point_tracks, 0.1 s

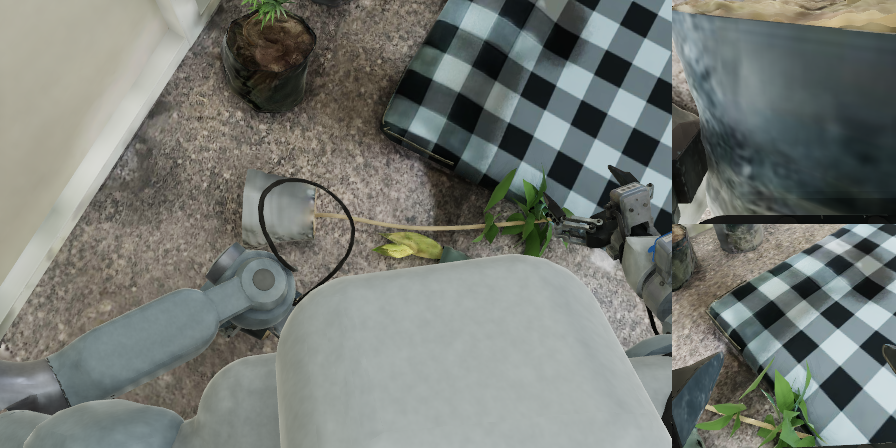R 337 -62 1174, -33 -63 70, 92 -37 10, 101. L -133 115 1299, -12 11 99, -64 75 -17, 92. Camera 1371, 0 -19 -98
0: (625.0, 234.3, 1.090)
1: (537.2, 195.6, 1.168)
2: (614.4, 163.9, 1.181)
10: (252.4, 295.7, 1.181)
11: (226.4, 325.7, 1.289)
12: (274.1, 270.6, 1.308)

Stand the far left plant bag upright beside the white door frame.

10: (253.7, 292.4, 1.170)
11: (233.5, 315.6, 1.282)
12: (271.3, 271.9, 1.295)
